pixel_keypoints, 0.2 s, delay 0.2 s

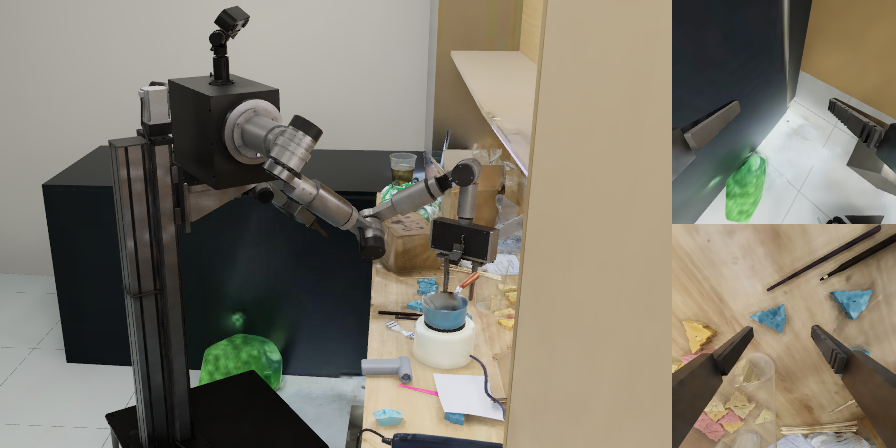R 300 166 1848, -5 96 26, -82 -19 54, 62. L -66 21 2677, 60 51 61, 55 29 -79, 92. Base. Head -39 39. Camera 852, 0 -94 -34

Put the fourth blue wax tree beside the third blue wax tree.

R633541493641618492614605493 L460482500490516500474502500 B500500500 E500500
